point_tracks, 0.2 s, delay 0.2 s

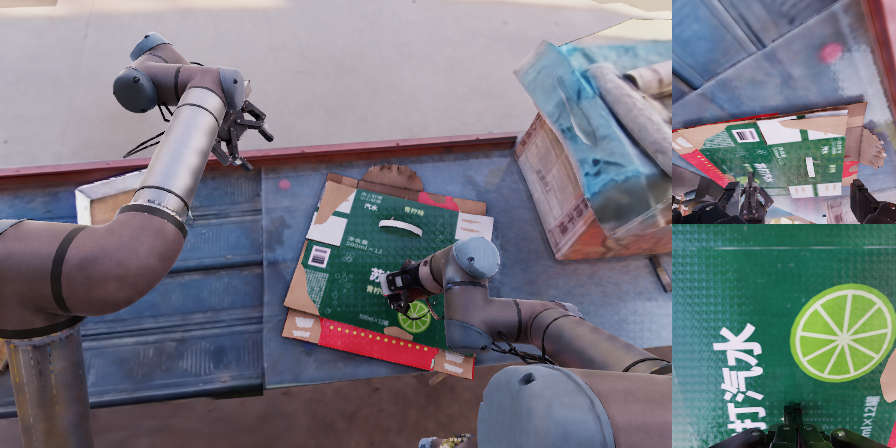R 125 160 1013, -40 34 85, -28 84 -46, 0. L -168 -157 988, 67 61 42, 45 -78 43, 88. Camera 995, 0 -48 -87
0: (418.9, 281.1, 0.911)
1: (390.7, 288.7, 1.018)
2: (388.8, 296.6, 1.008)
10: (221.1, 117.0, 0.938)
11: (274.2, 138.4, 1.011)
12: (249.4, 172.1, 0.965)

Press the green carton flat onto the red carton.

0: (418.8, 281.2, 0.911)
1: (390.7, 288.8, 1.018)
2: (388.7, 296.8, 1.009)
10: (221.1, 117.1, 0.938)
11: (274.2, 138.4, 1.011)
12: (249.4, 172.2, 0.965)
